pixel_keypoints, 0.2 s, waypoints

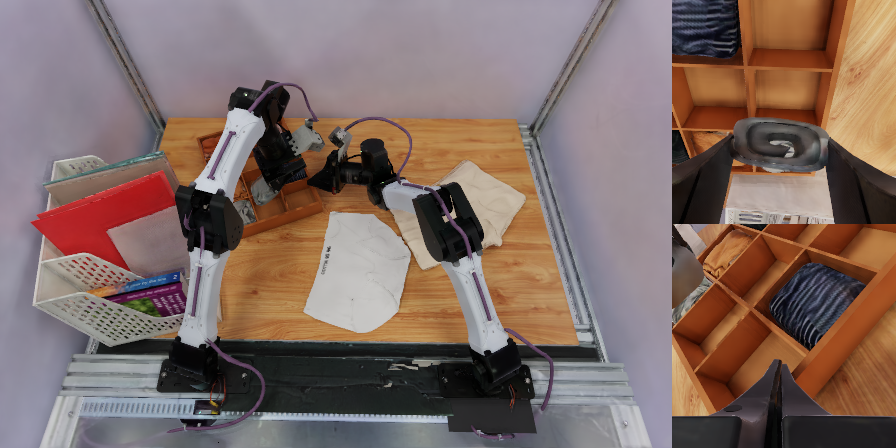R -64 -115 1107, -95 -14 29, 32 -50 81, 0. L -153 -113 1025, 19 44 88, 39 79 -48, 60. Camera 958, -1 -51 -86

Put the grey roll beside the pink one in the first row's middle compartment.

R520448507477443511480439511 L423393506442453507433424501
